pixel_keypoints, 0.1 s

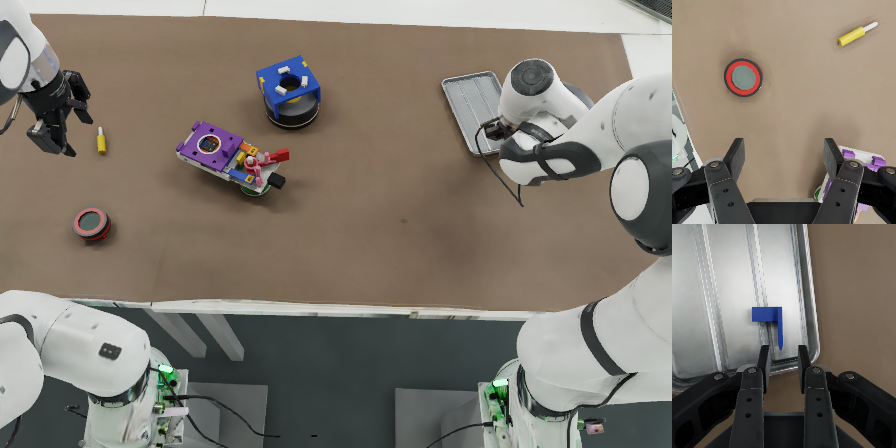R 410 -207 1211, 23 12 97, 96 -21 -20, 27. L -467 -158 945, -1 44 90, 22 -87 44, 70. Camera 1031, 2 -44 -90

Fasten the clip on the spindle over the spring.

R678341516661369515683361514 L213304500254343499235398501
